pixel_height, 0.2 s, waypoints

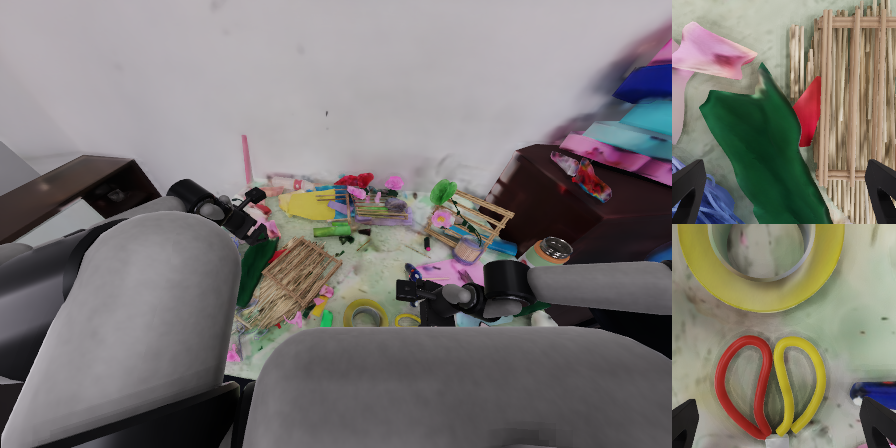R 202 549 206, -34 94 7, 21 0 98, 88. L -252 487 440, 24 89 39, 80 5 -60, 89. Base. Camera 663, 0 72 69, 100 0 0

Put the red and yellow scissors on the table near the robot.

done
